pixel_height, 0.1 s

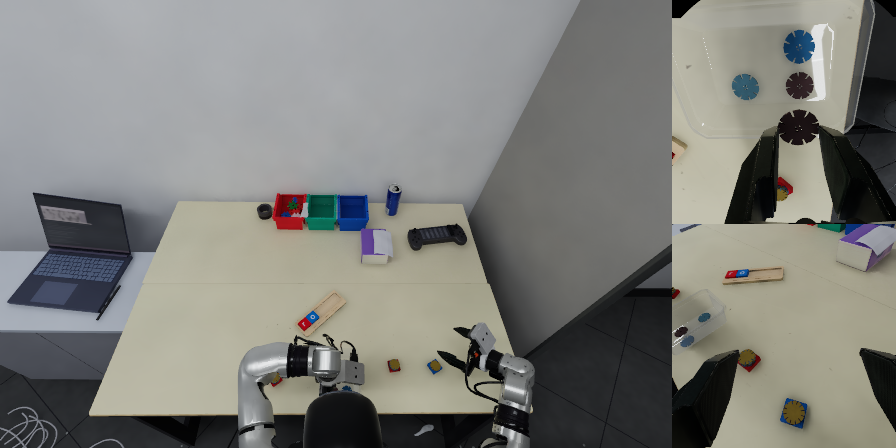R 296 871 346, -70 41 58, 67 11 73, 84. L -18 949 270, 1 100 4, -4 4 -100, 27. Camera 1029, 0 76 65, 100 0 0

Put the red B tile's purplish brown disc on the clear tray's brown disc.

L332383079499500500494
